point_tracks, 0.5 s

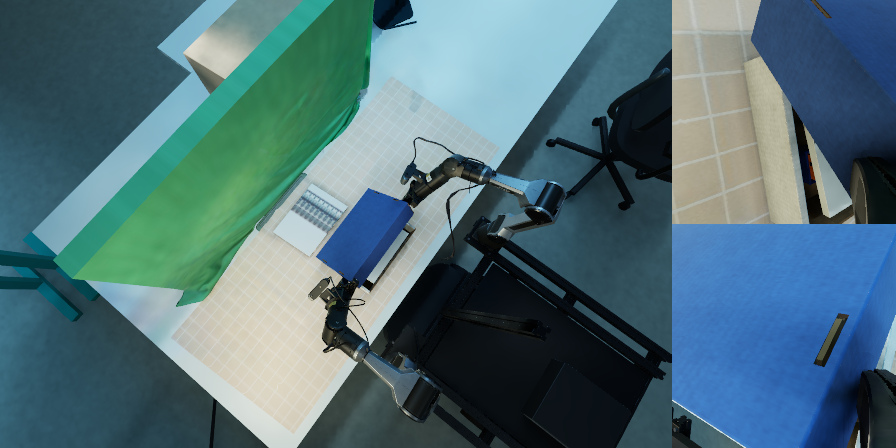R 234 -73 1094, -53 46 71, 38 -62 68, 0. L 26 189 1036, 14 -42 90, 62 -67 -41, 0. Camera 1218, 0 -21 -98
0: (429.1, 183.6, 1.009)
1: (402.9, 204.5, 1.087)
2: (404.2, 201.1, 1.101)
10: (339.0, 305.6, 0.929)
11: (345.8, 279.9, 1.032)
12: (342.0, 283.5, 1.040)

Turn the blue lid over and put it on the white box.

0: (431.6, 186.9, 1.028)
1: (408.2, 209.3, 1.108)
2: (409.7, 206.2, 1.122)
10: (344.5, 306.7, 0.948)
11: (353.7, 283.6, 1.052)
12: (350.2, 287.3, 1.061)
